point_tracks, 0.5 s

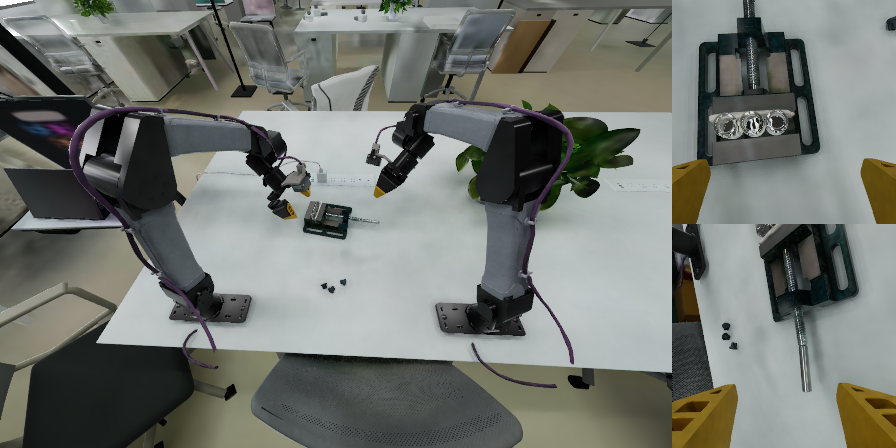R 130 -95 574, -60 71 37, 32 -21 92, 59. L -112 -63 599, 59 64 49, -31 75 -59, 93. Camera 554, -2 -55 -83
0: (407.7, 159.9, 0.529)
1: (377.1, 193.7, 0.537)
2: (379.9, 192.1, 0.610)
10: (272.2, 175.4, 0.540)
11: (292.9, 217.0, 0.566)
12: (307.9, 192.8, 0.632)

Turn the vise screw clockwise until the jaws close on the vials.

0: (407.0, 159.6, 0.523)
1: (376.4, 194.4, 0.535)
2: (379.9, 192.1, 0.607)
10: (270.5, 168.0, 0.533)
11: (294.7, 208.7, 0.566)
12: (307.6, 182.9, 0.627)
